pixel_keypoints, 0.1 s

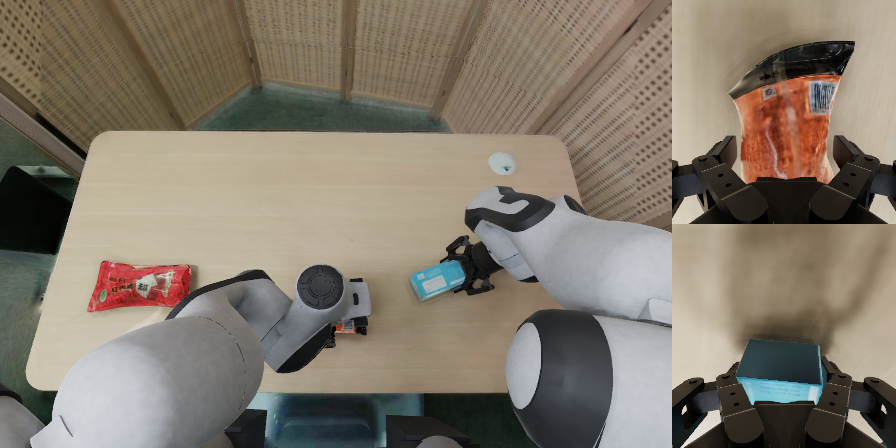R 283 127 896, -44 46 77, 33 88 -34, 57. L -20 211 842, 1 36 93, 9 93 -36, 85. Camera 903, 0 -36 -93

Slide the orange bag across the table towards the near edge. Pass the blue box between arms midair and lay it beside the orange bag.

R652543476607553477620594479 L488620456492669461489597463
